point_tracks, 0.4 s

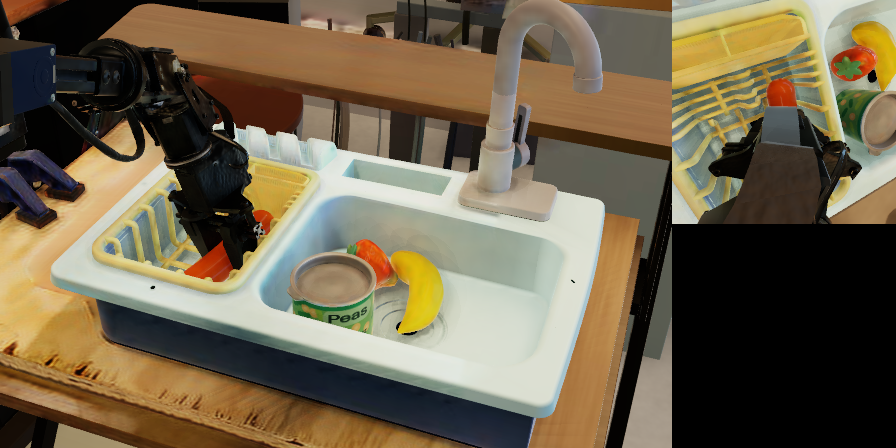R -87 25 755, 31 82 48, 73 12 -68, 25. Camera 513, 0 -82 -58
0: (174.8, 128.2, 0.698)
1: (213.8, 250.8, 0.771)
2: (249.3, 258.6, 0.740)

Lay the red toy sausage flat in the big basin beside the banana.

0: (167.8, 114.2, 0.693)
1: (210.2, 239.4, 0.763)
2: (240.5, 245.7, 0.737)
